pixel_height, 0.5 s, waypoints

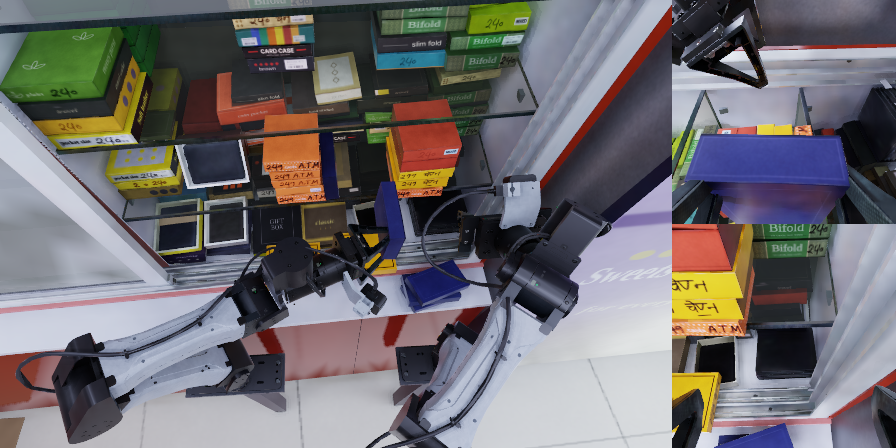R 267 582 354, -6 53 85, 100 -2 9, 98. L 83 603 307, 90 5 43, -5 100 -2, 68. Camera 896, -1 87 50, 100 1 0

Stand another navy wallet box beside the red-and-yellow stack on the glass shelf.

R489215314500500500501 L386239303502501496490
